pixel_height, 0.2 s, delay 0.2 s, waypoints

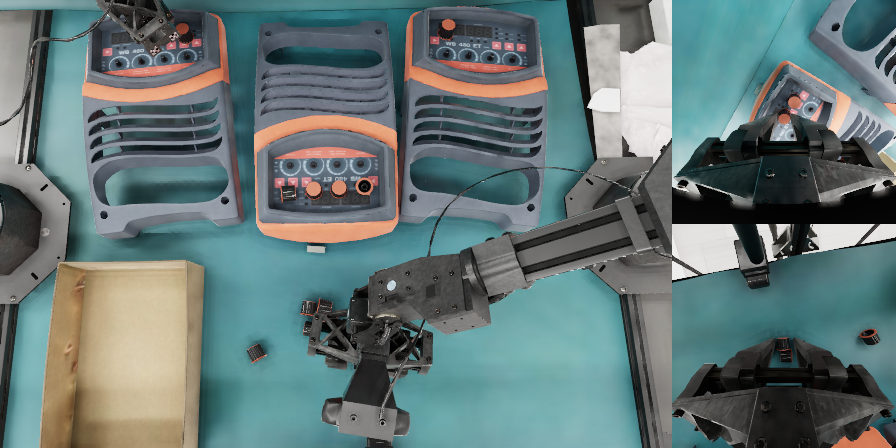R 43 660 -61, -7 92 -39, -99 -1 16, 31. L -245 583 398, 10 99 7, 59 0 -80, 20. Camera 675, 1 98 20, 100 -1 0

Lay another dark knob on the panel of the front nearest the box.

R361362016500500500498 L158033091499500501489
